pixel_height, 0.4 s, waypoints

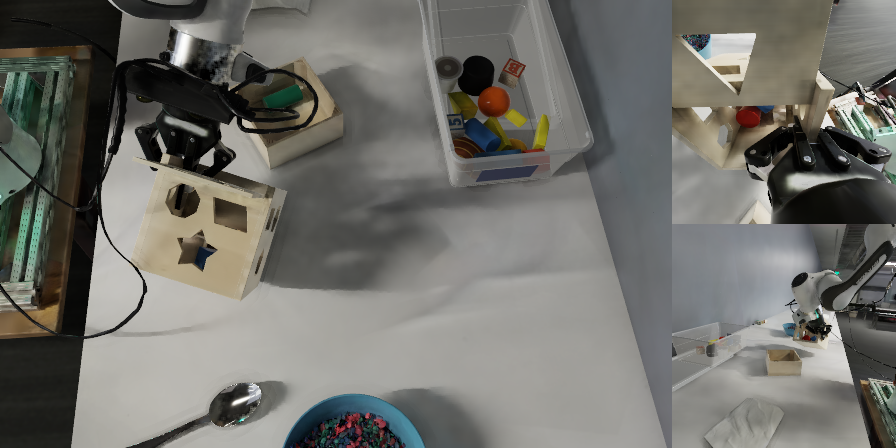R -215 728 406, -28 74 -62, -95 -12 29, 11. Camera 842, 0 89 45, 100 0 0

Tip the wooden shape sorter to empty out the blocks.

R141209107461482502489
